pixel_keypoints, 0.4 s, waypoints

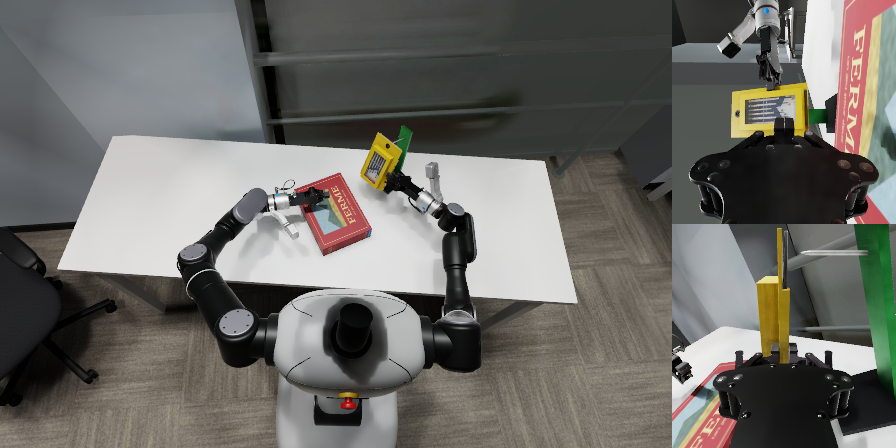R 190 -171 1316, -71 -60 36, 66 -39 64, 9. L -29 -100 1295, 98 -15 14, -5 47 88, 0. Camera 1258, 2 -45 -89

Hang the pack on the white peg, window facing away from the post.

R585452508557424510559421505 L457464500492459500492454500
